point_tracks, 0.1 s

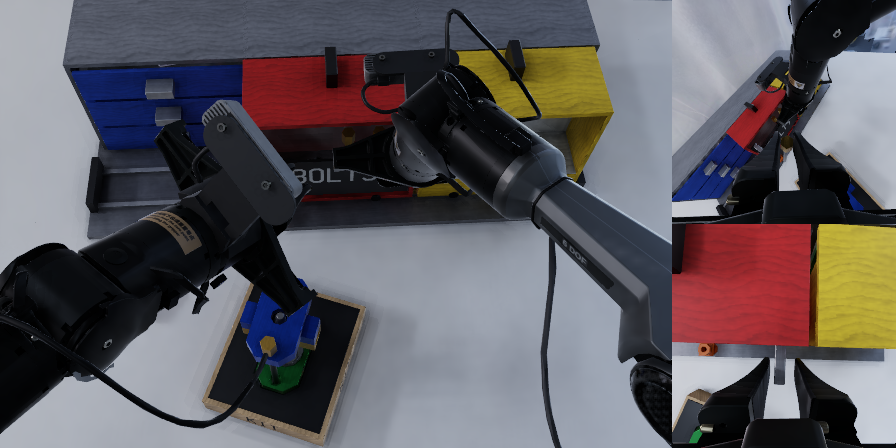R 78 -62 755, -1 9 100, 100 -7 2, 27. L -37 -31 577, 53 -37 76, 61 79 -4, 13. Camera 755, 0 -48 -88
0: (426.1, 141.9, 0.635)
1: (388.4, 166.8, 0.754)
2: (432.4, 163.7, 0.755)
10: (188.1, 243.3, 0.485)
11: (303.0, 201.6, 0.576)
12: (278.0, 168.8, 0.578)

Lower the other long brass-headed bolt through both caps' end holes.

0: (429.1, 137.6, 0.627)
1: (388.9, 161.7, 0.746)
2: (433.5, 159.5, 0.747)
10: (164.2, 230.1, 0.472)
11: (289.3, 204.0, 0.563)
12: (275.1, 184.1, 0.567)
